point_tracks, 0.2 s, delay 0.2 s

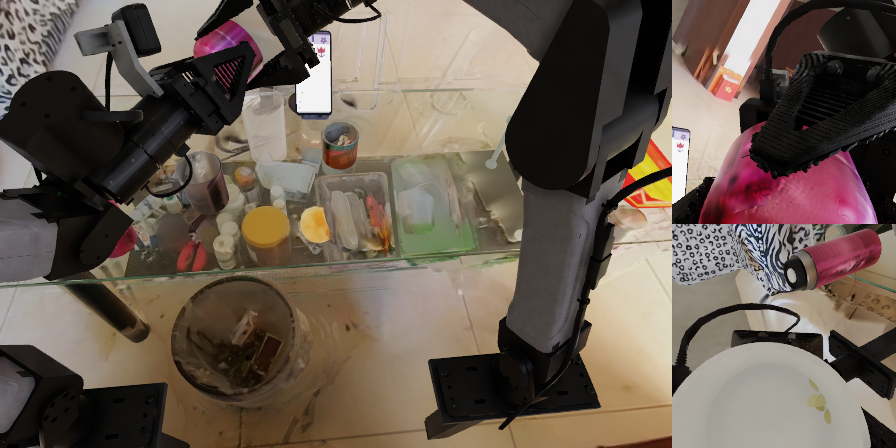R -122 -185 450, -86 47 19, 47 61 64, 67. L -120 -186 450, 56 -77 32, 68 20 -70, 67. Camera 572, 3 -56 -83
0: (318.4, -3.2, 0.427)
1: (200.2, 22.4, 0.422)
2: (250.5, 90.6, 0.478)
10: (153.6, 132.2, 0.412)
11: (249.2, 53.9, 0.419)
12: (210.7, 60.9, 0.480)

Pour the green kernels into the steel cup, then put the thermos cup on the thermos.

0: (318.6, -1.9, 0.428)
1: (191.6, 11.2, 0.415)
2: (257.2, 100.3, 0.487)
10: (153.7, 132.7, 0.412)
11: (240.1, 57.2, 0.434)
12: (219.9, 61.0, 0.467)
